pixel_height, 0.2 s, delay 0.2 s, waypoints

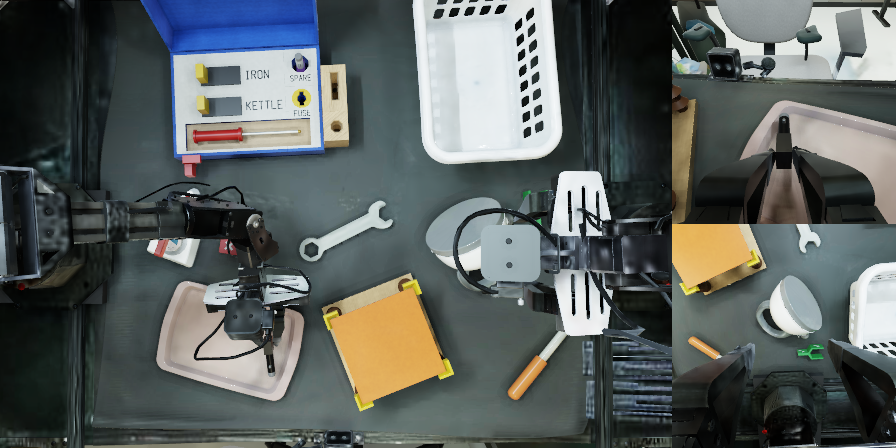R 205 578 -6, -25 97 0, -1 0 100, 64. L -112 810 -147, 7 52 -85, -100 1 -8, 13. Camera 857, -1 100 4, 100 1 0

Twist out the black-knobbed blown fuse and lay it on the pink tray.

R524251278500500500500 L269339032500501500487
